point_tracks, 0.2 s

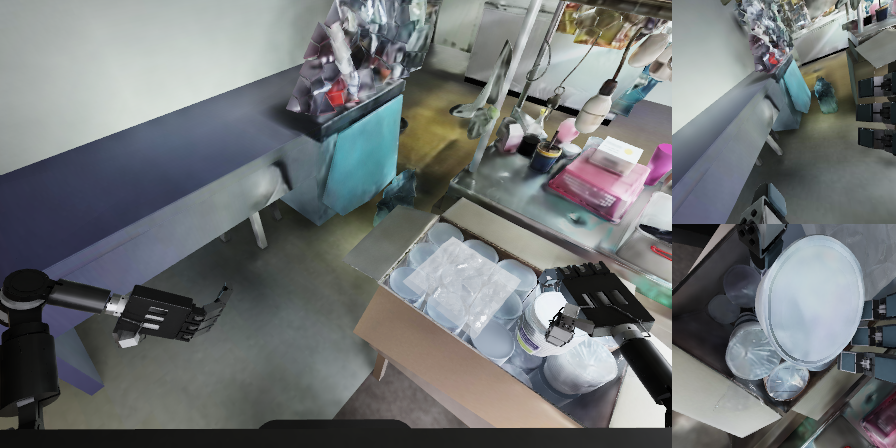R 523 228 755, 16 76 62, -64 56 -52, 88, tips -107 -38 145, -149 -159 130, -122 -178 131, -87 -184 130. L -412 188 829, -30 -42 86, 95 -21 23, 114, tips -111 41 144, -161 175 129, -136 196 130, -109 215 121. Base. Camera 878, 0 -69 -72
0: (573.1, 288.0, 0.680)
1: (564.0, 304.5, 0.783)
2: (551.2, 337.7, 0.726)
3: (-0.107, -0.038, 0.145)
4: (-0.149, -0.159, 0.130)
5: (-0.122, -0.178, 0.131)
6: (-0.087, -0.184, 0.130)
10: (170.3, 328.9, 0.726)
11: (204.3, 290.0, 0.845)
12: (149.3, 303.4, 0.814)
13: (-0.111, 0.041, 0.144)
14: (-0.161, 0.175, 0.129)
15: (-0.136, 0.196, 0.130)
16: (-0.109, 0.215, 0.121)
base: (0.000, 0.000, 0.000)

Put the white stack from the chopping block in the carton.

0: (570.4, 290.9, 0.688)
1: (561.6, 307.1, 0.791)
2: (549.0, 339.5, 0.735)
4: (-0.149, -0.158, 0.130)
5: (-0.122, -0.178, 0.132)
6: (-0.087, -0.185, 0.130)
10: (170.2, 329.0, 0.726)
11: (204.2, 290.0, 0.844)
12: (149.2, 303.4, 0.814)
15: (-0.135, 0.196, 0.130)
16: (-0.109, 0.215, 0.122)
